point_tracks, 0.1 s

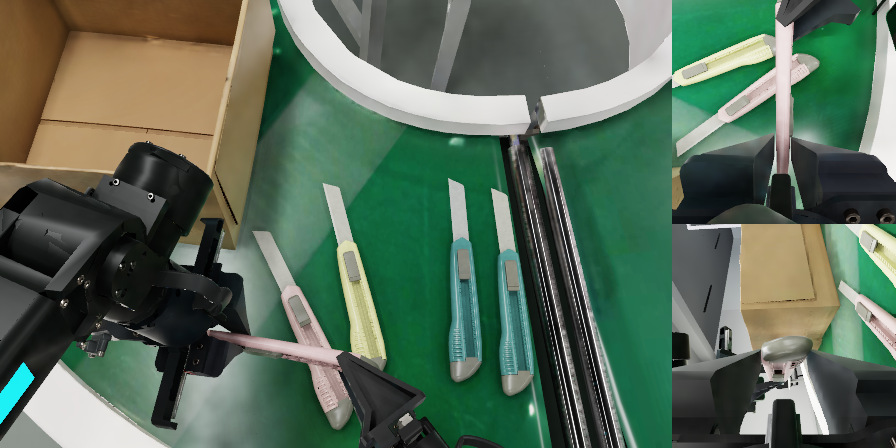R 12 131 577, -59 -72 36, 0 45 89, 35. L -90 105 575, 33 41 85, -17 91 -38, 11. Camera 698, 0 -37 -93
0: (435.3, 484.1, 0.533)
1: (350.2, 360.8, 0.552)
2: (348.7, 375.9, 0.601)
10: (161.7, 299.6, 0.472)
11: (232.1, 357.9, 0.569)
12: (239.9, 324.0, 0.581)

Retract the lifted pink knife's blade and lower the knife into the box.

0: (429.7, 485.8, 0.532)
1: (339.3, 368.2, 0.556)
2: (339.1, 379.0, 0.592)
10: (193.0, 304.1, 0.468)
11: (265.9, 362.5, 0.562)
12: (273.2, 329.2, 0.573)
